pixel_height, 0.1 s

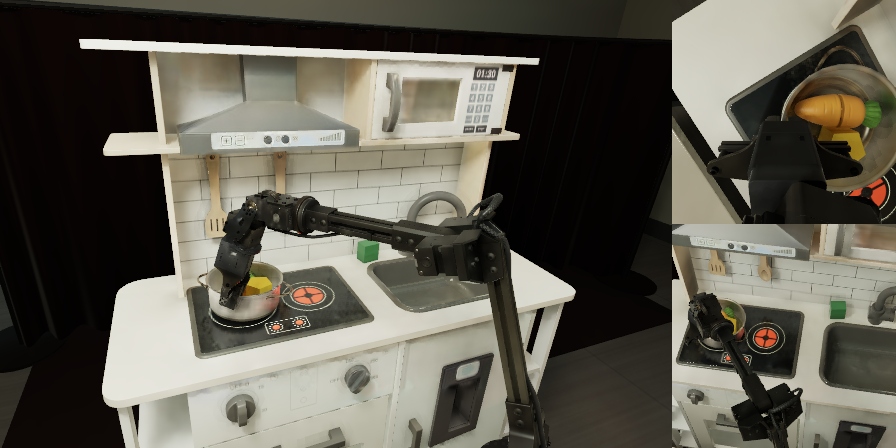R -141 347 528, -31 95 6, 16 -1 99, 7. Camera 403, 2 39 92, 100 -4 0

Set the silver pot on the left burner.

R230299054498499499493
